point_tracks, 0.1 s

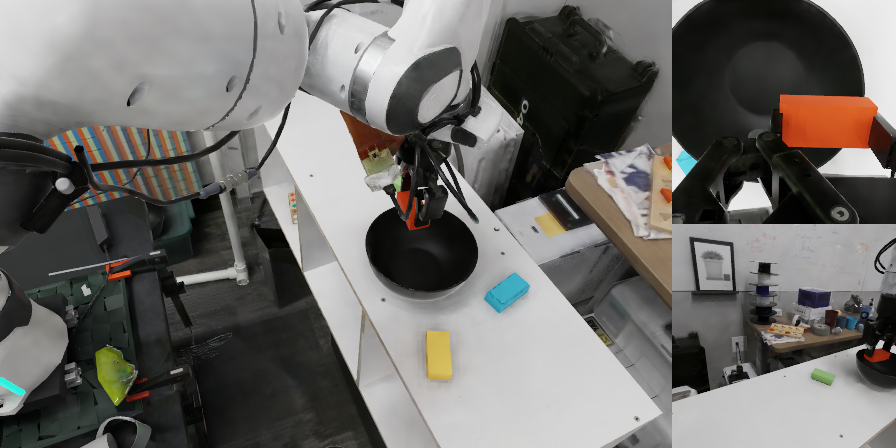R 119 -27 765, 2 64 77, -24 -75 62, 63. Camera 974, 0 -64 -77
0: (422.9, 146.8, 0.673)
1: (423.3, 226.4, 0.739)
2: (405.2, 187.0, 0.791)

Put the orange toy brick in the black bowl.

0: (438.7, 168.7, 0.664)
1: (430.9, 237.2, 0.743)
2: (421.3, 215.6, 0.770)
